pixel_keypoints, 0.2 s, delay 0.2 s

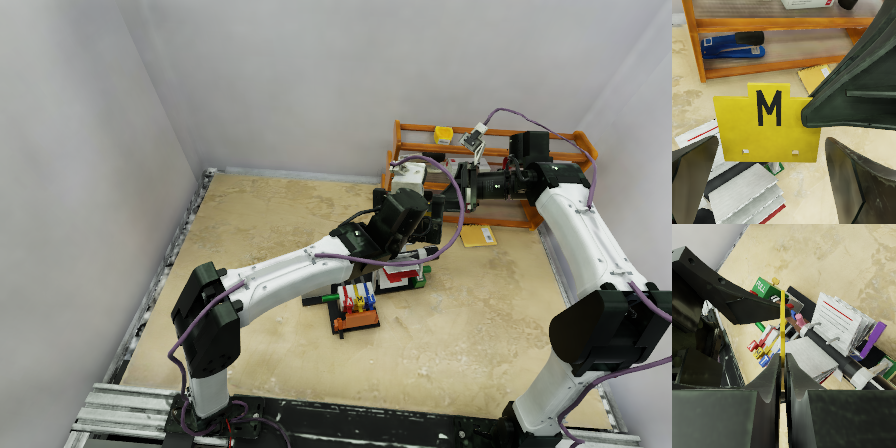R 210 -43 701, -88 -2 47, 46 -11 88, 3. L 174 -13 716, 47 -43 77, 88 15 -45, 88. Camera 819, 2 -62 -79

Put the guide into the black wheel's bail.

R658470500595471504597470496 L561530500596495509561487491
